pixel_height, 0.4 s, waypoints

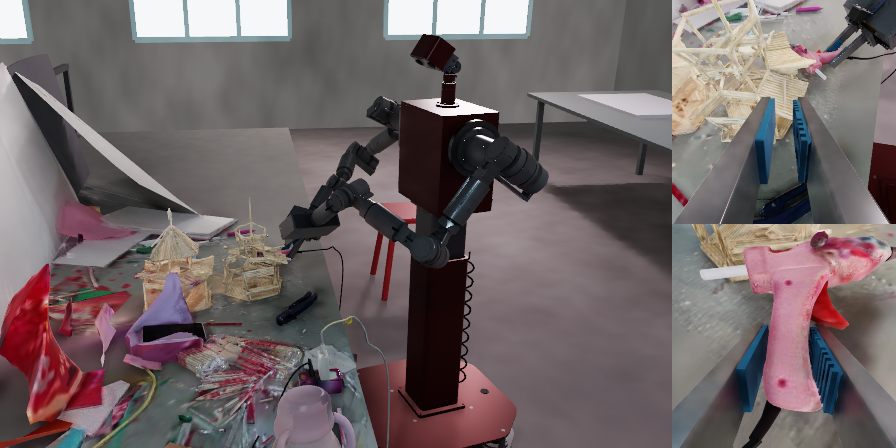R -160 845 2036, -49 67 -56, -75 1 66, 28. L -129 702 1787, -46 61 64, 85 11 51, 12. Camera 888, 0 34 94, 100 0 0

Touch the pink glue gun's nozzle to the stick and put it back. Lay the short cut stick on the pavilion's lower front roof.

R283257020513507490472 L292240185499500500499
